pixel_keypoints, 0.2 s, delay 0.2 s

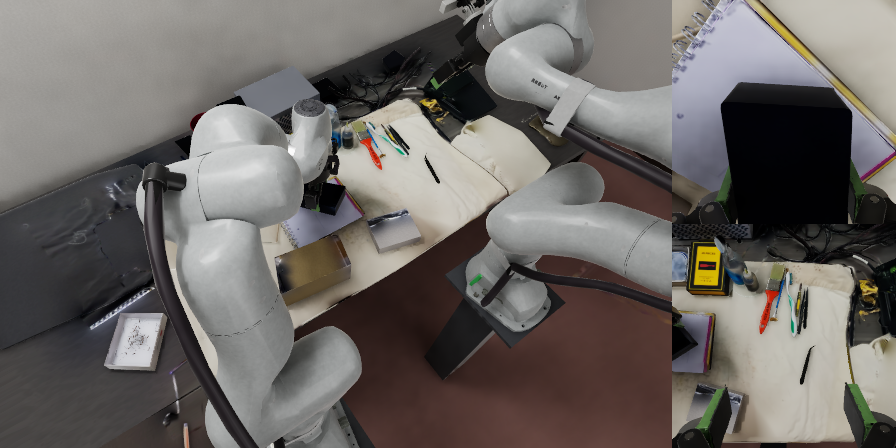R 256 -338 972, -27 11 96, 80 -52 29, 88. L -49 -76 1219, 2 51 86, 26 -83 49, 76. Camera 1056, 0 -52 -85

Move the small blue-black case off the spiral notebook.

L441447440448468443445505446
